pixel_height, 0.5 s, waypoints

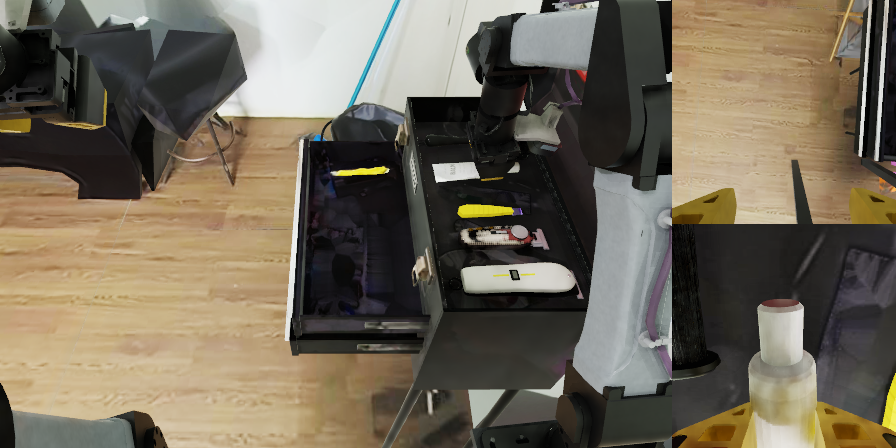R 254 523 541, 15 98 9, 2 9 -100, 23. L -260 257 331, -4 90 44, 100 0 8, 52. Camera 563, 0 78 62, 100 0 0

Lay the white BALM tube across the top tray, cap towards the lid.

R490176021497503497495 L054117305500500500501
